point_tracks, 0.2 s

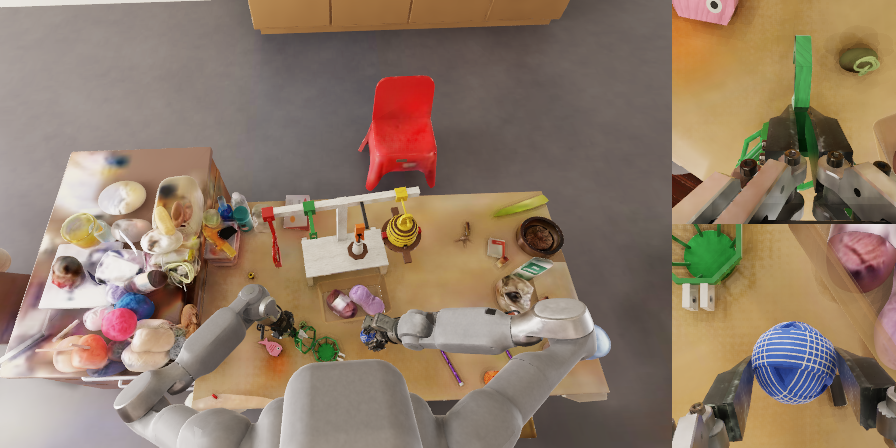R 107 370 1327, -36 30 88, 30 -86 41, 55. L -139 379 1358, 30 54 78, 39 -82 42, 8. Camera 1451, -1 -46 -89
0: (385.0, 333.1, 1.221)
1: (365.2, 346.4, 1.311)
2: (371.3, 324.4, 1.342)
10: (280.6, 322.9, 1.264)
11: (296.9, 331.4, 1.364)
12: (293.3, 339.1, 1.352)

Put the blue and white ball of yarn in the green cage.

0: (378.3, 335.7, 1.217)
1: (358.6, 347.0, 1.310)
2: (364.2, 328.0, 1.337)
10: (280.6, 323.0, 1.264)
11: (296.3, 332.6, 1.362)
12: (293.8, 338.1, 1.354)
